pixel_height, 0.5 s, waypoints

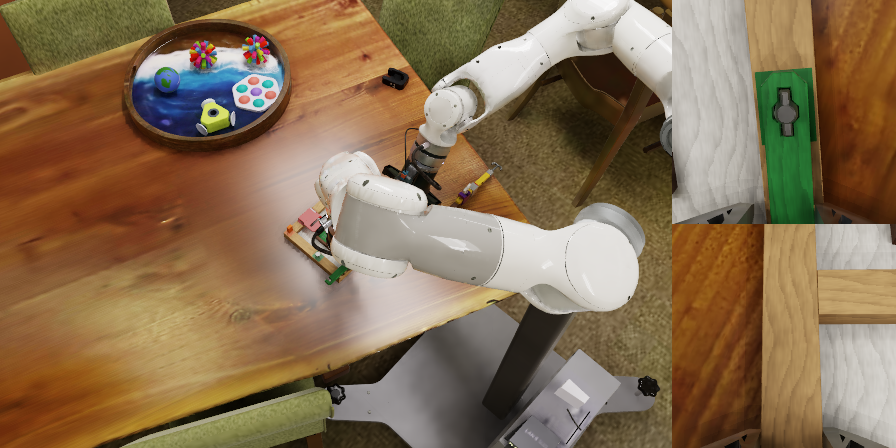R 129 1186 718, -34 87 -37, -73 0 68, 20. L 15 1174 603, 0 100 0, 66 0 -75, 21. Camera 1204, 0 86 51, 100 0 0

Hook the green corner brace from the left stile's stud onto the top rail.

R395220019500500500480 L340254031500569501499
